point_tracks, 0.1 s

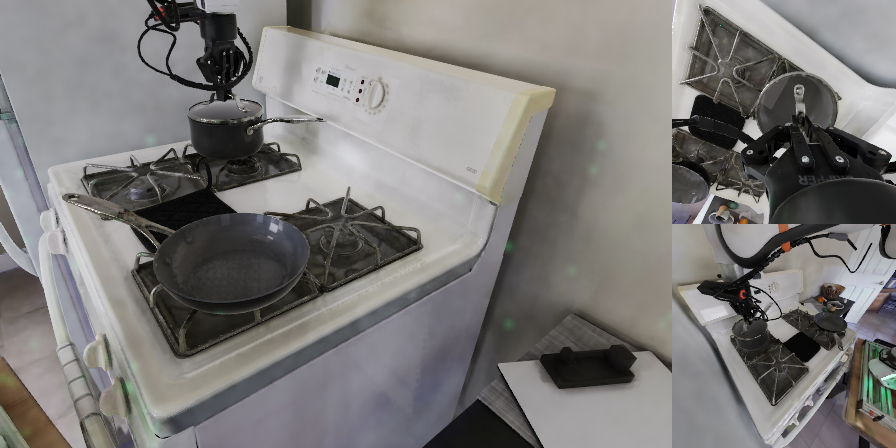R -249 -288 936, -6 85 53, 39 -46 79, 16. Camera 423, 4 -85 -52
0: (219.5, 35.8, 0.872)
1: (218.9, 96.1, 0.921)
2: (228.8, 92.5, 0.950)

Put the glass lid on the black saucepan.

0: (219.4, 32.8, 0.870)
1: (213.6, 95.0, 0.905)
2: (232.1, 88.8, 0.959)
